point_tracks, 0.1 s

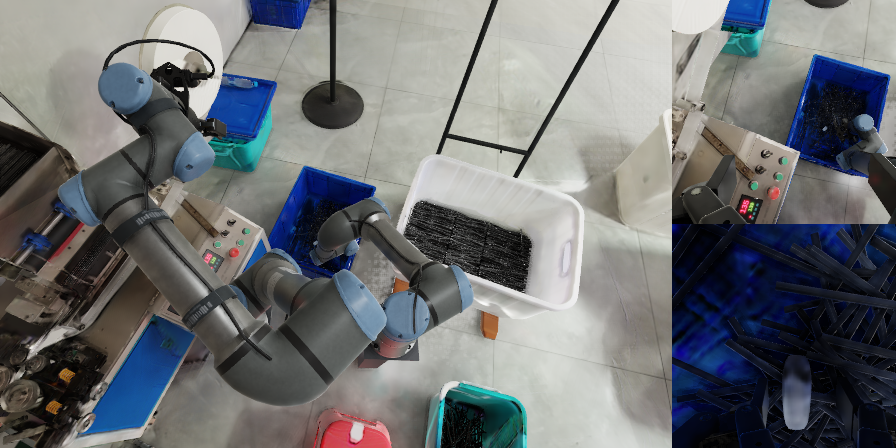R 3 126 1895, -2 45 89, -37 -83 42, 48. L -324 -215 840, 0 -2 100, 100 2 0, 87. Camera 1778, 2 -46 -89
0: (337.0, 237.9, 1.788)
1: (338.9, 252.6, 1.881)
2: (334.3, 241.7, 1.909)
10: (179.3, 121.6, 0.720)
11: (224.0, 135.5, 0.840)
12: (179.6, 134.6, 0.841)

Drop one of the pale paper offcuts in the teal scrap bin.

0: (337.0, 237.8, 1.786)
1: (337.5, 249.2, 1.888)
2: (335.6, 244.8, 1.899)
